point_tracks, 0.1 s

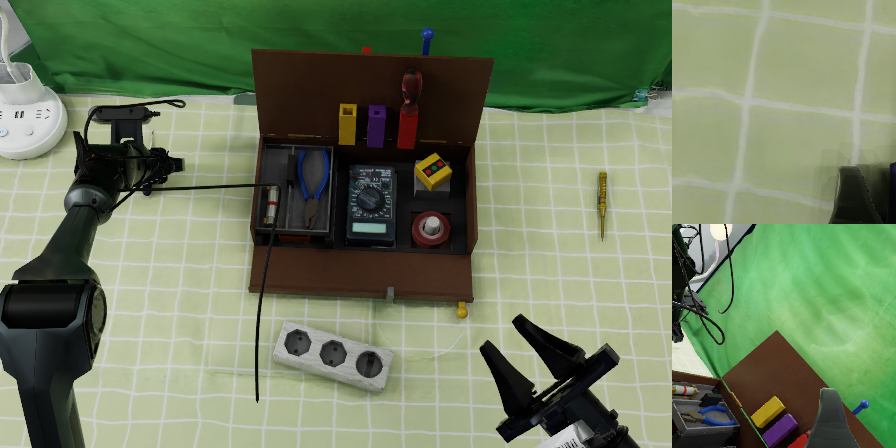R 174 118 738, -64 -74 21, 61 -65 -45, 39. L -302 -92 1160, -2 -7 100, 100 -4 1, 36. Camera 1027, 0 -42 -91
0: (590.9, 435.2, 0.713)
1: (486.5, 356.8, 0.751)
2: (528.5, 323.0, 0.725)
10: (126.4, 165.4, 1.040)
11: (164.3, 165.5, 1.160)
12: (129.2, 166.8, 1.159)

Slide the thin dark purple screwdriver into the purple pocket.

0: (590.6, 433.7, 0.715)
1: (485.9, 356.2, 0.754)
2: (528.7, 321.4, 0.727)
10: (126.8, 164.2, 1.041)
11: (153.3, 163.7, 1.160)
12: (140.7, 164.1, 1.160)
